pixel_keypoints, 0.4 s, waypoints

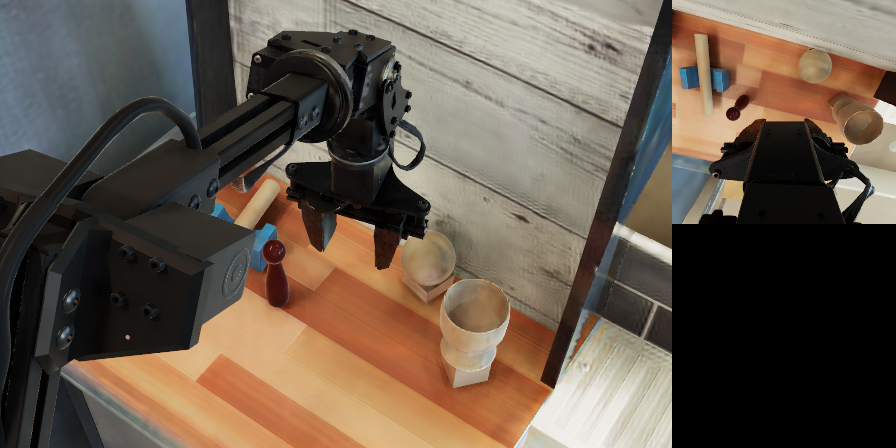R 14 10 713, 1 63 78, 93 28 -23, 39. Camera 672, 0 -63 -78

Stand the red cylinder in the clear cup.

R436320541408488531481506540
